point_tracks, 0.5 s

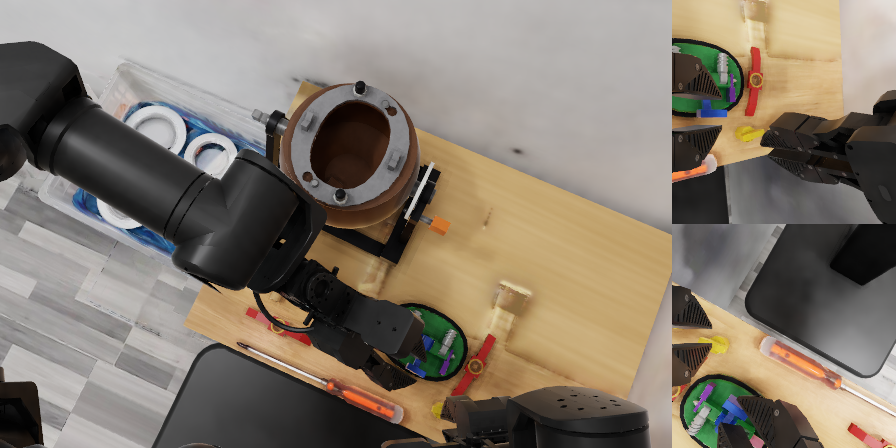R 152 259 758, -7 23 97, -10 -97 22, 14. L 96 186 773, 56 47 68, -49 85 -19, 25. Camera 884, 0 -23 -97
0: (482.4, 435.3, 0.642)
1: (455.7, 437.9, 0.754)
2: (452.0, 410.5, 0.762)
10: (360.5, 333.3, 0.692)
11: (401.1, 380.2, 0.769)
12: (416.9, 349.5, 0.778)

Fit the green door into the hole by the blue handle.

0: (482.3, 435.4, 0.642)
1: (455.7, 438.2, 0.754)
2: (451.9, 410.3, 0.762)
10: (366.3, 338.2, 0.701)
11: (406.4, 383.5, 0.778)
12: (421.5, 353.4, 0.787)
